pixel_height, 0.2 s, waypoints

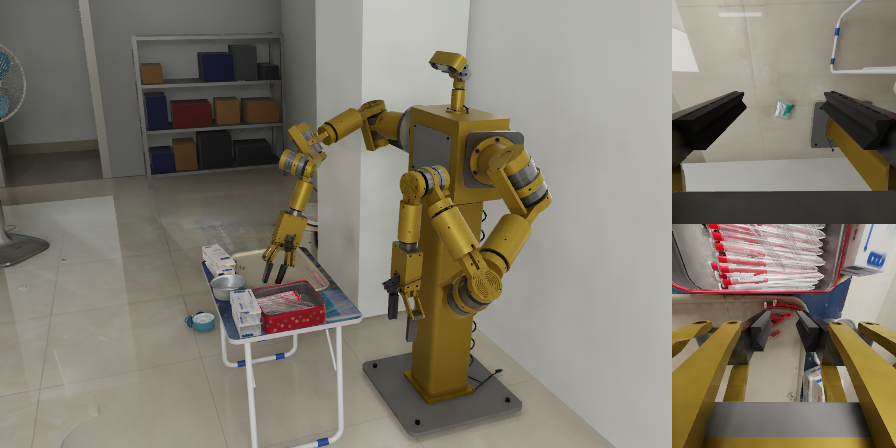R -203 811 1705, -33 93 -14, -87 -36 -34, 33. L 159 743 1270, -3 100 1, -32 -2 95, 91. Camera 866, 0 34 94, 100 0 0

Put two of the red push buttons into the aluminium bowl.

R269285044501500499467 L401331123
